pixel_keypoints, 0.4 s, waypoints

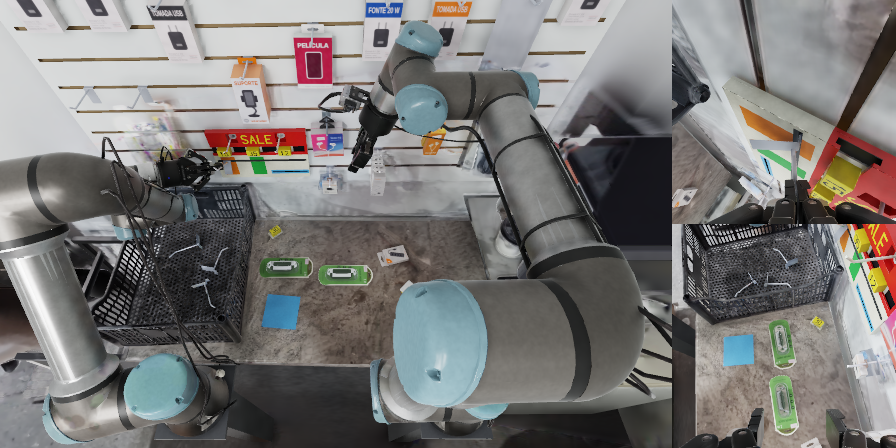R 45 -151 853, -32 52 79, 17 -79 59, 52. L -354 -173 1092, 85 -23 47, 0 -90 -43, 4. Camera 1162, 0 -55 -83

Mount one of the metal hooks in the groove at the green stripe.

R539349500517419502521391497 L357434511397416506398422505
